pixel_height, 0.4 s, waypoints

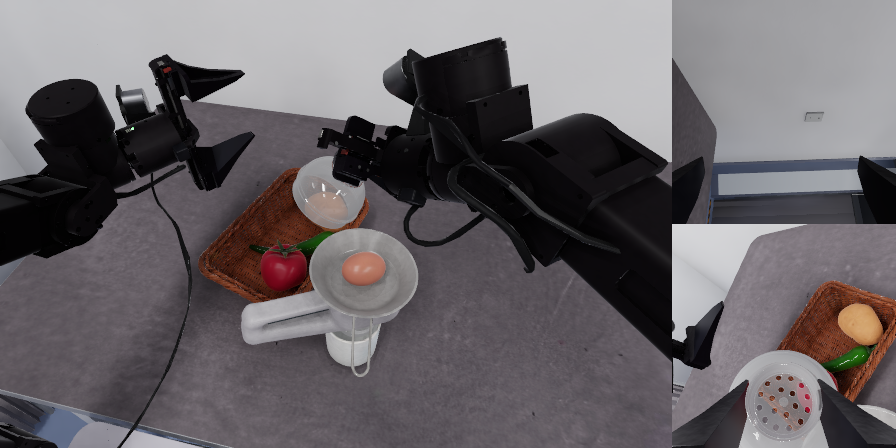R 21 309 358, -50 55 67, 82 55 16, 40. L -119 301 456, 80 -3 60, -1 -100 -3, 87. Camera 631, 0 75 66, 100 0 0

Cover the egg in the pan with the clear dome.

R366195308501492463460 L240109329500500500501
